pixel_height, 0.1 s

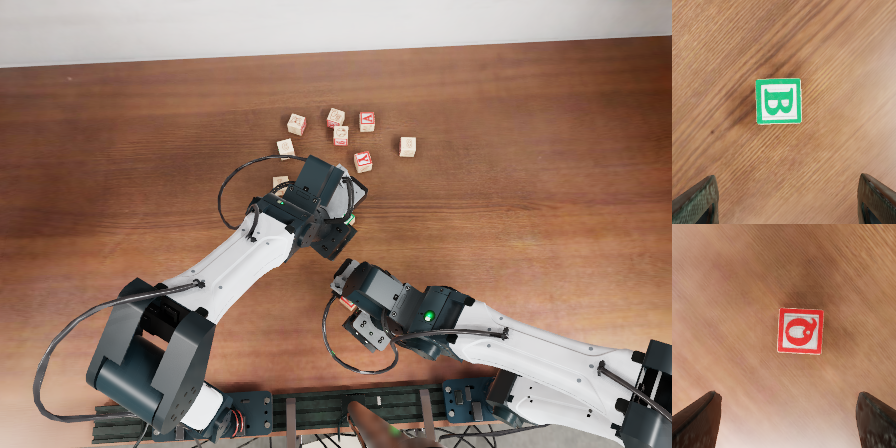R 45 816 137, -32 92 23, 62 2 78, 68. L -17 816 287, 26 92 29, 74 0 -68, 67. Camera 897, -1 94 34, 100 1 0

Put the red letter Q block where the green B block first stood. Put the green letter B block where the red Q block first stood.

R366307085503505499499 L334219090502498498501
